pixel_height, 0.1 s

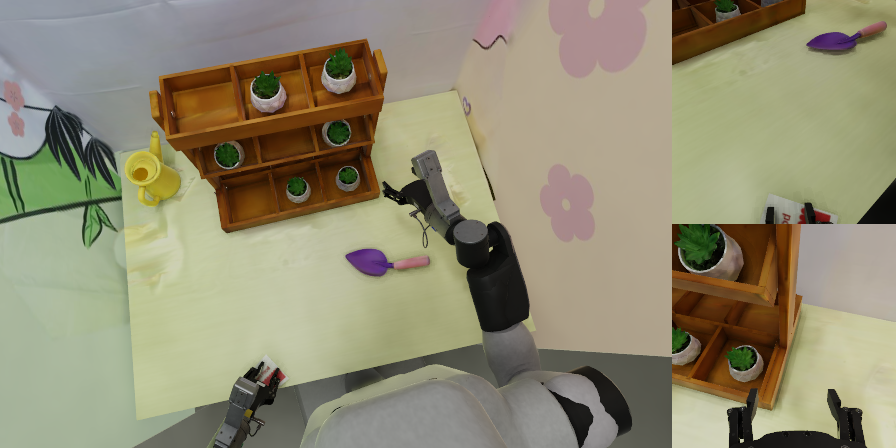R 153 841 350, -38 58 72, 89 0 46, 70. L -161 975 -81, 29 69 66, 91 0 -40, 32. Camera 993, 0 96 28, 100 0 0

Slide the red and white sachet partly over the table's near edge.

L267376014498500501499
